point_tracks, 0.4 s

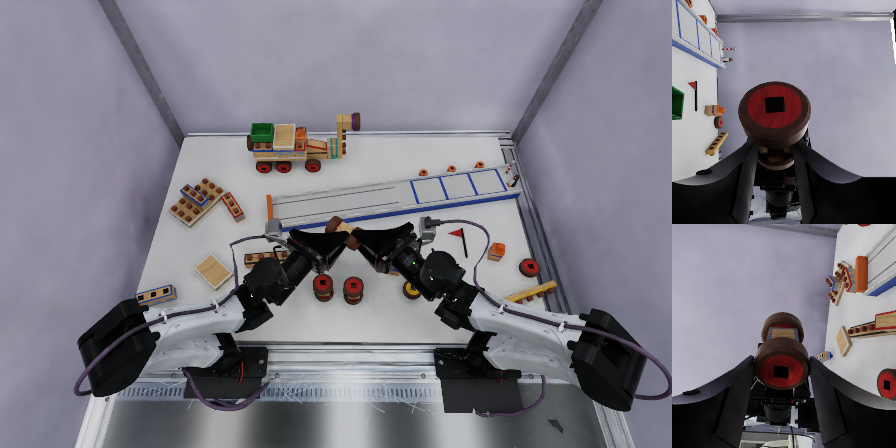R 54 32 810, -65 -65 38, 9 44 90, 51. L 12 31 813, 62 -71 34, -6 -47 -88, 31. Camera 960, -2 -51 -86
0: (400.0, 277.6, 0.764)
1: (360.1, 231.9, 0.778)
2: (360.9, 245.0, 0.842)
10: (306.3, 279.7, 0.773)
11: (341.0, 232.9, 0.791)
12: (342.0, 243.0, 0.836)

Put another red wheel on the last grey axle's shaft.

0: (400.0, 277.3, 0.765)
1: (360.0, 230.2, 0.772)
2: (361.1, 245.9, 0.849)
10: (306.0, 280.3, 0.774)
11: (341.0, 236.9, 0.806)
12: (341.4, 240.8, 0.824)
